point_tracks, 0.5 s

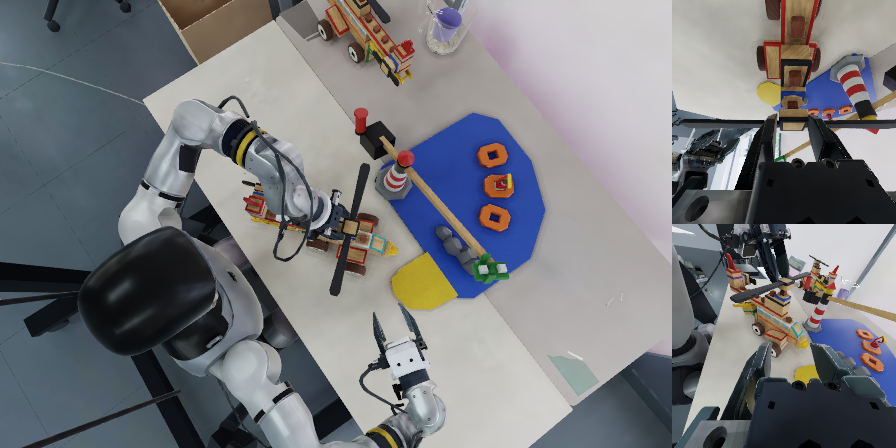R 94 162 692, -29 -81 50, 92 -38 -7, 43. L 12 3 715, 50 28 82, 24 -95 18, 31. Camera 900, 0 -19 -98
0: (414.6, 382.1, 0.632)
1: (372.1, 320.3, 0.695)
2: (404.6, 307.8, 0.690)
10: (306.3, 205.0, 0.617)
11: (345.9, 212.8, 0.720)
12: (339.2, 239.0, 0.711)

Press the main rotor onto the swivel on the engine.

0: (414.8, 382.2, 0.632)
1: (371.8, 320.5, 0.694)
2: (405.1, 307.6, 0.690)
10: (306.4, 205.2, 0.621)
11: (343.5, 221.1, 0.721)
12: (340.9, 231.3, 0.717)
